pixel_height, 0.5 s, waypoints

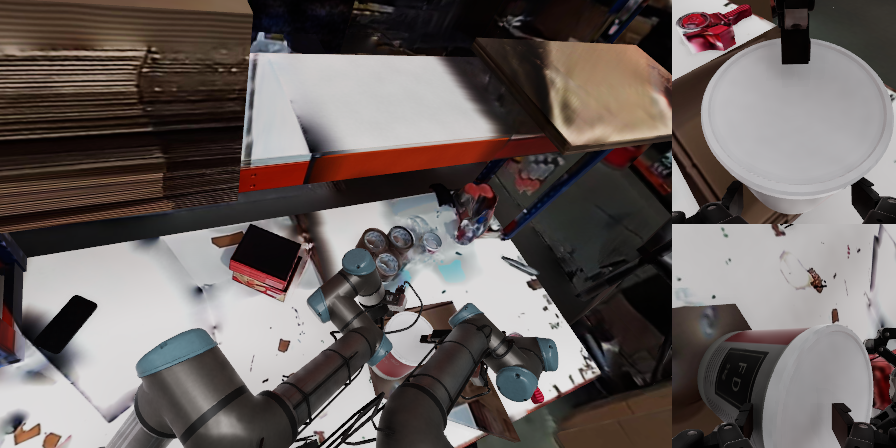R 528 986 347, -58 77 26, -71 -64 30, 67. L 419 1021 396, 53 82 -23, -39 0 -92, 88. Camera 1204, 21 79 58, 97 -25 0

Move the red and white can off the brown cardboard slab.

R429347220500500501499 L386330183500500500500
